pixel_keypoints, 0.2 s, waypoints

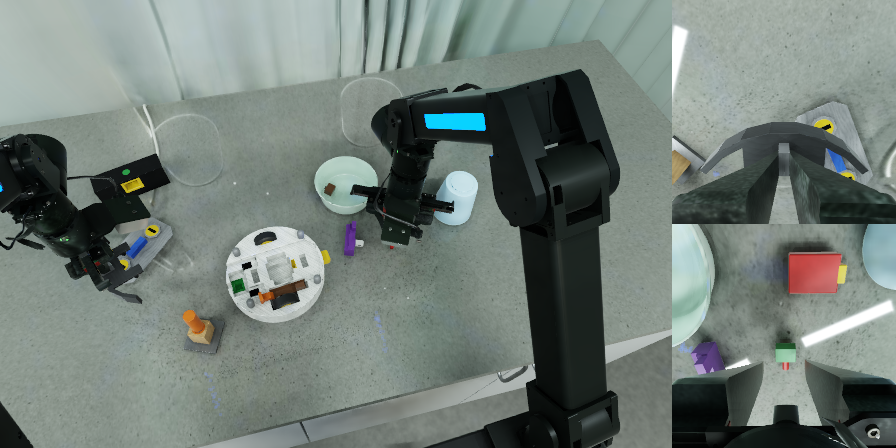R 107 6 779, -5 65 76, 97 20 -11, 37. L -361 67 663, -1 52 85, -61 -68 41, 8. Camera 713, 1 -52 -85

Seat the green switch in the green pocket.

R570434496541501497575511497 L226505500265557498270571503
